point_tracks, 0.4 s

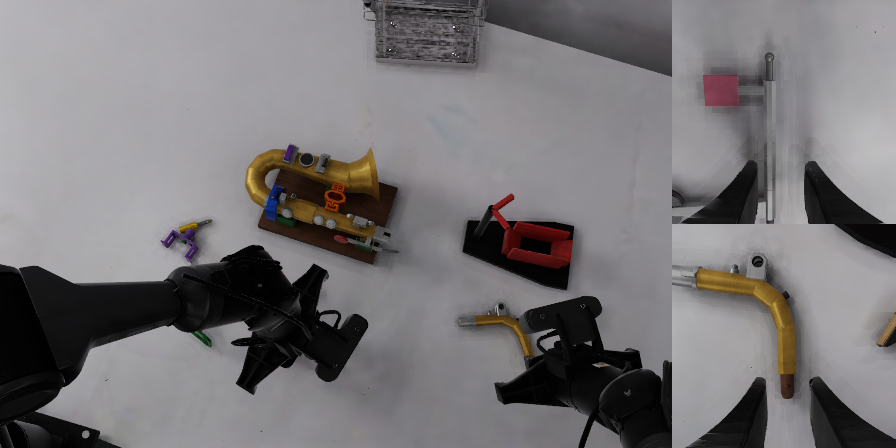R 248 166 852, -12 -2 99, 97 -22 12, 21. L -52 147 882, 11 39 91, -53 80 -28, 24. Camera 899, 0 -34 -94
0: (590.0, 386.0, 0.733)
1: (526.2, 365.9, 0.849)
2: (557.9, 357.8, 0.854)
10: (276.9, 315.6, 0.772)
11: (284.6, 357.0, 0.876)
12: (304.0, 326.8, 0.888)

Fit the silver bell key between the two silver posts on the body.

0: (589.9, 386.3, 0.733)
1: (525.9, 366.2, 0.849)
2: (557.9, 358.0, 0.854)
10: (282.7, 316.0, 0.780)
11: (291.9, 355.8, 0.884)
12: (310.7, 325.7, 0.896)
